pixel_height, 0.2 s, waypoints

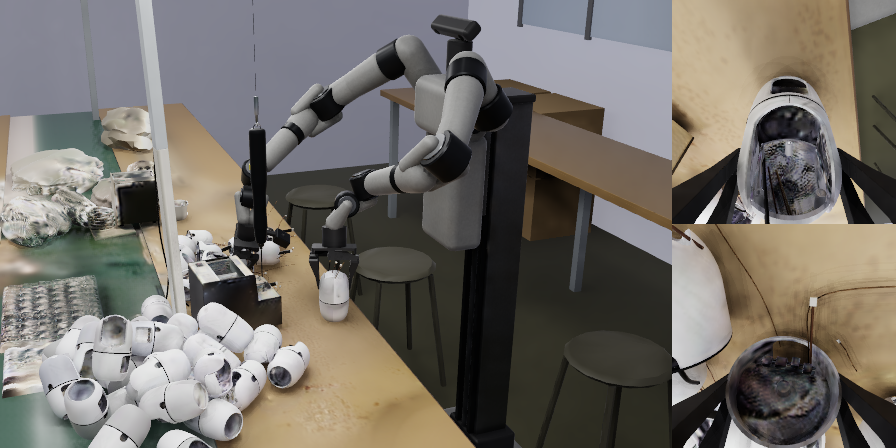R -240 820 1948, -15 96 25, 4 26 -97, 69. L -4 770 1701, 0 98 -21, 100 0 -1, 68. Camera 857, 0 34 94, 100 0 0

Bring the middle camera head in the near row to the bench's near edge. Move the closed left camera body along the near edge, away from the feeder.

R245261041500500500492 L334283091500500500492
